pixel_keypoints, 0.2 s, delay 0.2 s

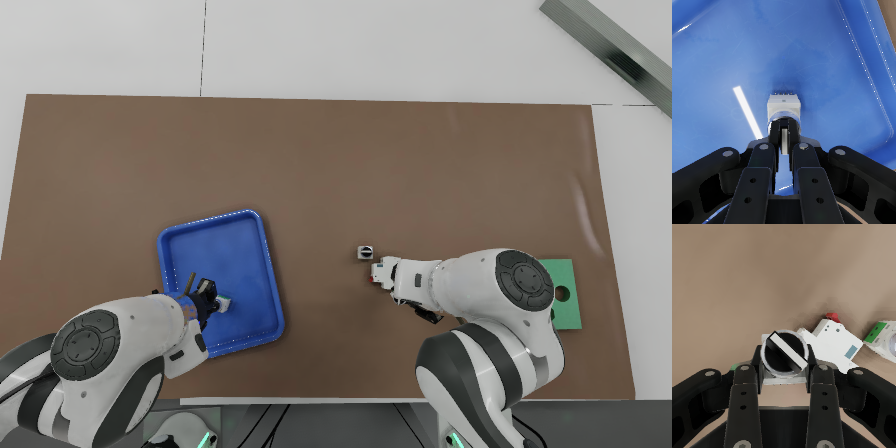R 147 155 645, -20 28 94, -56 -82 12, 34. L -280 186 649, -2 16 99, -29 94 -16, 10. Camera 751, 2 -15 -99

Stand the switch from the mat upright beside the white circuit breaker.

R564571575536605532530596525 L353637515376636512380618512
